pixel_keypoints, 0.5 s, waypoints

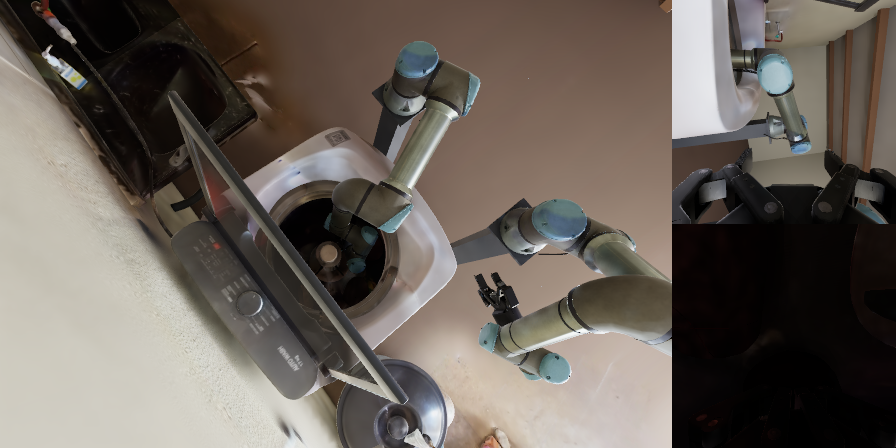R 45 1 1809, -14 -55 82, -96 29 3, 0. L 453 151 1131, -43 -90 12, 13 -19 -97, 88. Camera 1806, 0 -18 -98

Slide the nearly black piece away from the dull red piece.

R513522492511497491507499491 L667629500
